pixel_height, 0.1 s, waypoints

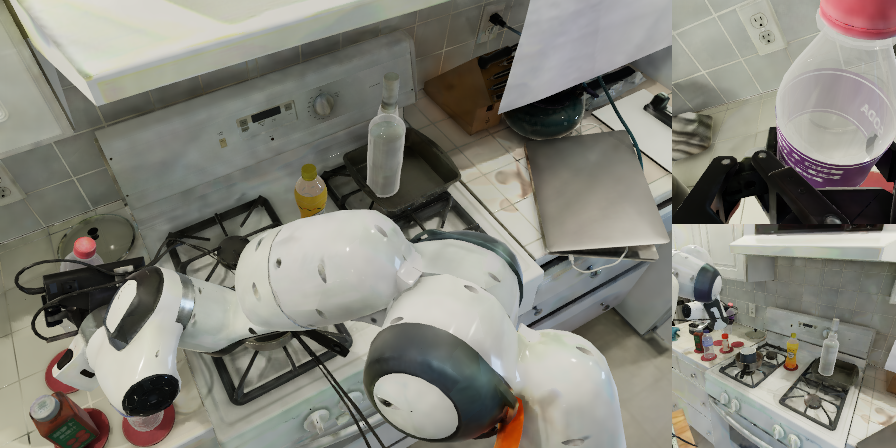R -434 749 454, -61 37 70, 79 37 49, 64. Camera 959, 0 79 61, 100 0 0

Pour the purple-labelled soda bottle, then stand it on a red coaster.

R048300201510469479460
